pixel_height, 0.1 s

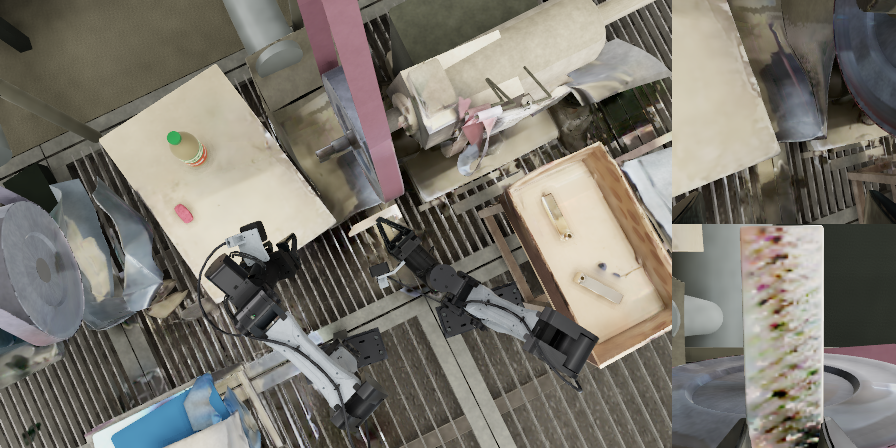R 101 1293 89, -71 2 71, -3 -100 0, 27. L -117 1232 45, 22 73 65, 85 -47 24, 59. Camera 1487, 0 100 7, 100 0 0

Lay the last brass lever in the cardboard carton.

R381221194500501500473 L280243255500500500501
